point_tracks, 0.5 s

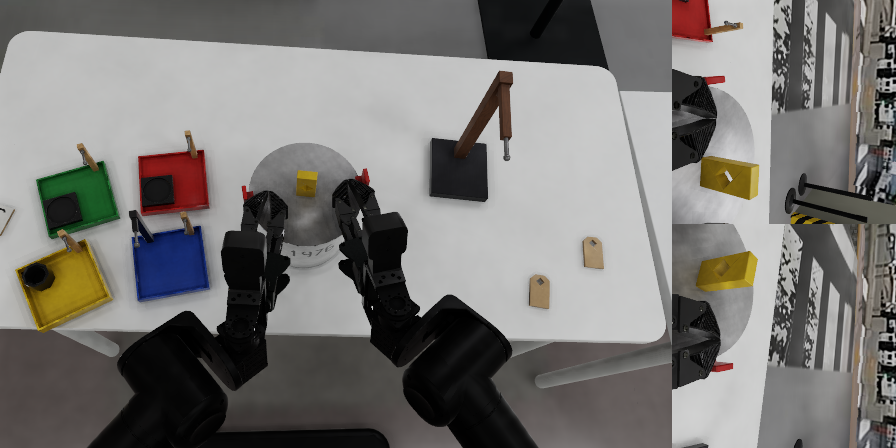R 22 -55 868, -21 -74 64, 98 -15 15, 0. L -104 -36 847, 3 -75 66, 99 9 5, 0. Camera 962, 8 -36 -93
0: (369.4, 247.6, 0.791)
1: (343.8, 189.5, 0.867)
2: (356.3, 187.6, 0.870)
10: (257.5, 263.4, 0.767)
11: (274.1, 201.1, 0.847)
12: (260.9, 199.9, 0.846)

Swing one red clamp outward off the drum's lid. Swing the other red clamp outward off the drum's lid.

0: (393.4, 241.6, 0.804)
1: (366.2, 184.8, 0.879)
2: (378.5, 182.9, 0.882)
10: (228.1, 266.5, 0.767)
11: (247.1, 203.7, 0.847)
12: (233.9, 202.6, 0.846)
